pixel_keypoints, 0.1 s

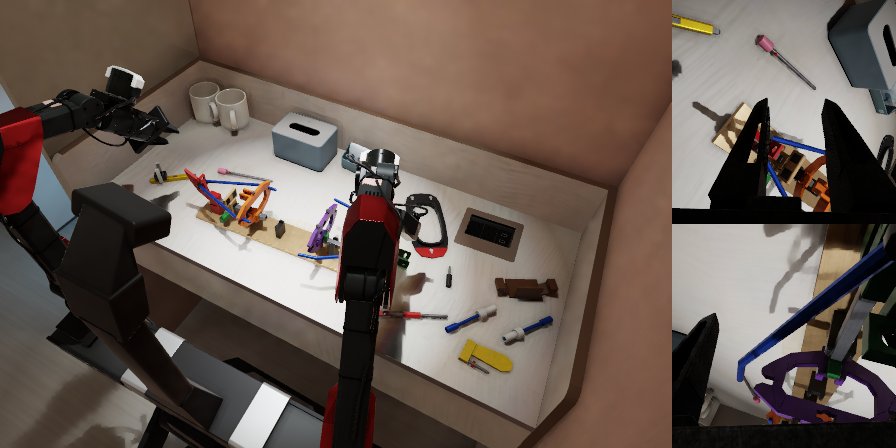R 65 13 1015, -6 35 93, -36 87 -35, 98. L -378 -202 1063, 33 2 94, 77 -59 -26, 30. Camera 854, 0 -67 -74

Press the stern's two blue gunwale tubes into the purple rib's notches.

R538474483540473486522547481 L297352500344357499328380501
